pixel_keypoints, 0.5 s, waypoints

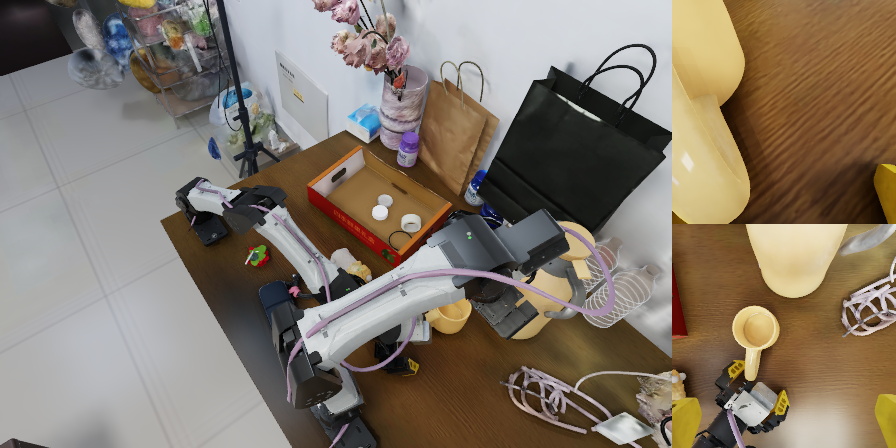R 246 112 660, 36 30 88, 57 68 -46, 94. L 174 268 910, 78 41 48, -10 83 -55, 93. Camera 909, 0 -59 -81

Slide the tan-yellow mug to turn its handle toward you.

R647583500624562502677645498 L542659471585724462583643472
